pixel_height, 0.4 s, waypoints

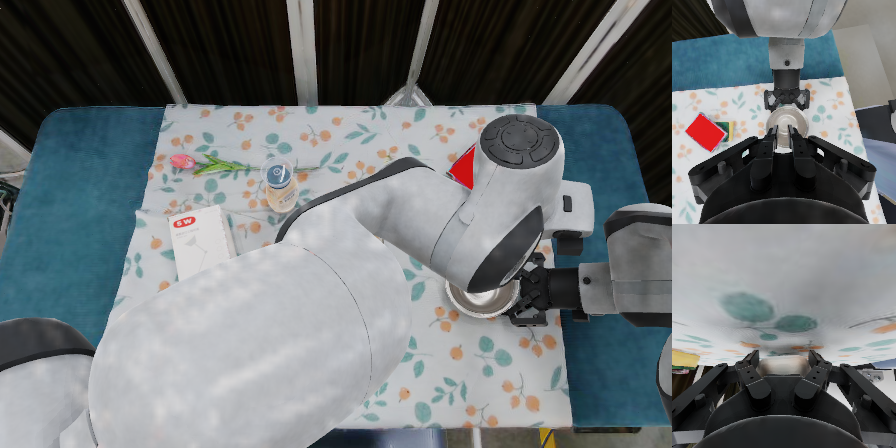R 323 828 194, -80 58 12, -14 1 -99, 77. L 286 643 210, 34 94 -3, -15 2 -99, 16. Camera 843, 1 93 37, 100 -1 0

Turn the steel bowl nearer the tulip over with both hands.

R494291020495502471504 L464248228498500507501
